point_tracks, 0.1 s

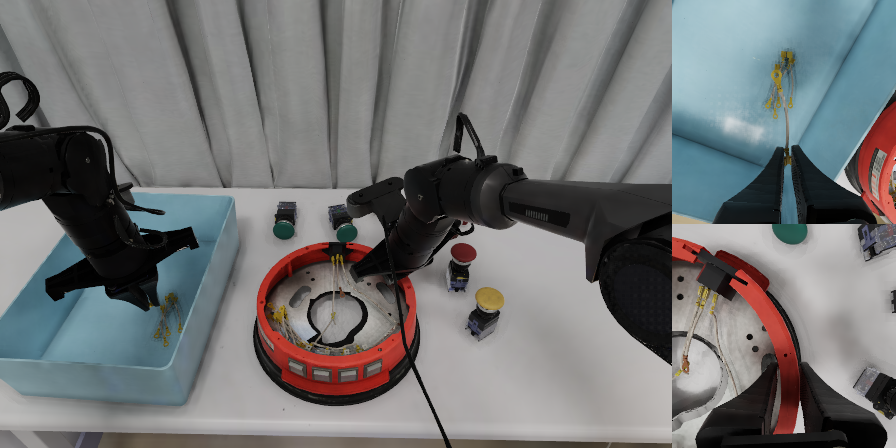R 85 69 665, -11 50 86, 88 -35 32, 18. L -232 90 566, 7 68 73, 90 -35 24, 6. Camera 552, -1 -75 -66
0: (416.4, 231.3, 0.561)
1: (383.7, 276.3, 0.659)
2: (405.3, 266.3, 0.671)
10: (105.7, 232.7, 0.478)
11: (158.7, 292.9, 0.569)
12: (138.0, 301.1, 0.563)

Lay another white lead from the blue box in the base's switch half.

0: (418.2, 233.4, 0.563)
1: (387.0, 278.6, 0.660)
2: (406.2, 270.4, 0.671)
10: (110.2, 210.7, 0.464)
11: (158.9, 272.4, 0.559)
12: (143.7, 281.7, 0.551)
